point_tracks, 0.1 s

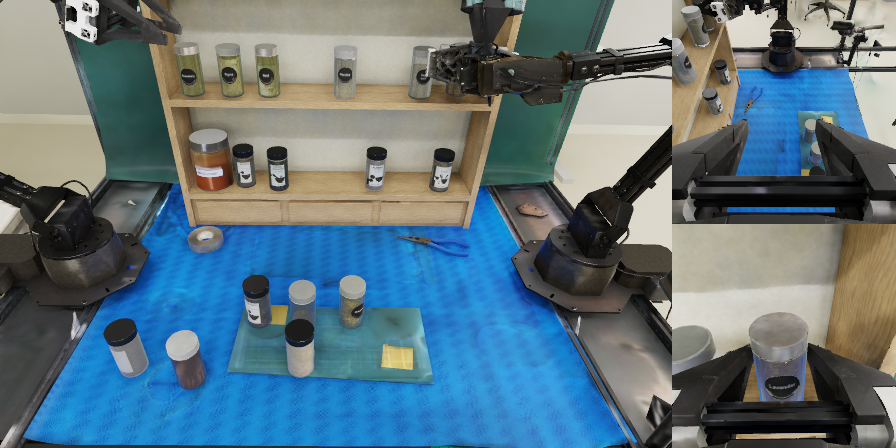R 238 -309 817, 7 -46 88, 100 6 -5, 42. L -226 -258 579, 93 30 21, 0 59 -81, 53. Camera 603, 2 -81 -59
0: (476.1, 69.6, 0.711)
1: (445.8, 59.3, 0.818)
2: (479.2, 60.8, 0.816)
10: (71.2, -6.6, 0.553)
11: (157.2, 37.0, 0.549)
12: (174.9, 24.8, 0.608)

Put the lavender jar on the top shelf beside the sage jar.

0: (473.7, 75.5, 0.718)
1: (446.8, 64.4, 0.825)
2: (474.3, 65.3, 0.822)
10: (71.2, -6.8, 0.553)
11: (157.1, 37.1, 0.549)
12: (175.0, 24.7, 0.609)
